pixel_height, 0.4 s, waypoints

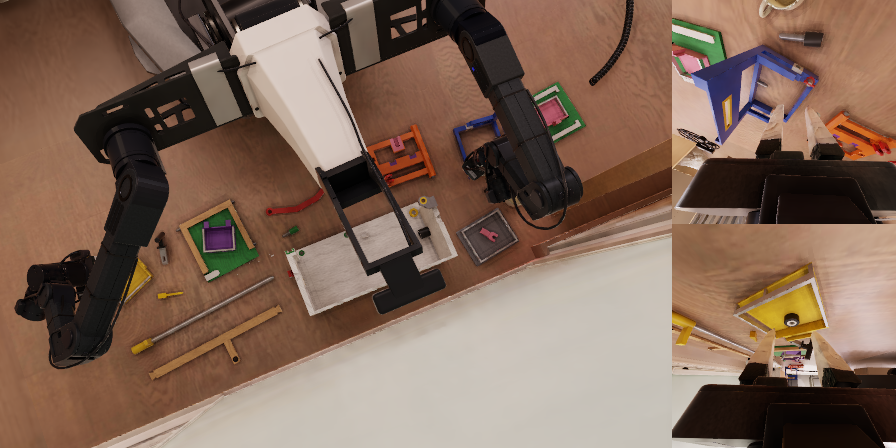R -545 1436 95, 47 87 13, -25 -1 97, 44. L 357 1398 360, 13 97 19, -77 23 -60, 24. Camera 1494, 0 99 15, 100 0 0

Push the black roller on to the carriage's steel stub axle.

R109272058500500500500 L473155084505526524501
